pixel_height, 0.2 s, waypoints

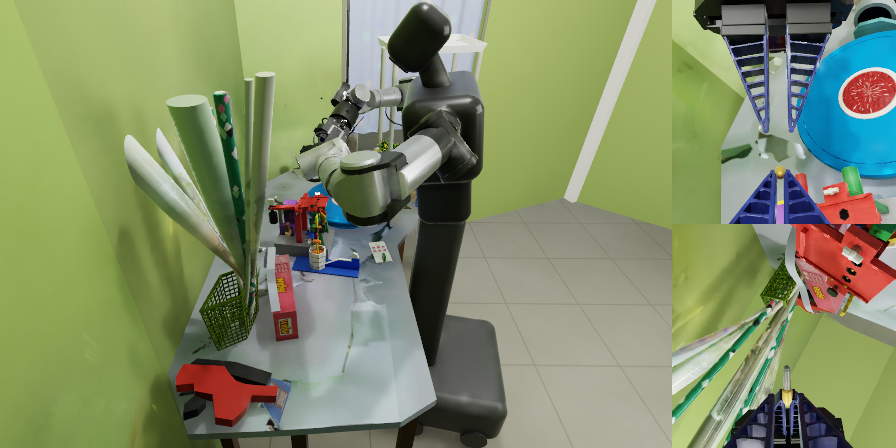R -49 561 1197, -43 44 -79, 85 50 -18, 17. L -56 557 1148, -6 44 90, 84 50 -19, 7. Camera 886, 0 57 82, 100 0 0

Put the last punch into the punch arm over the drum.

R323155331500500500501 L318163329500500500493
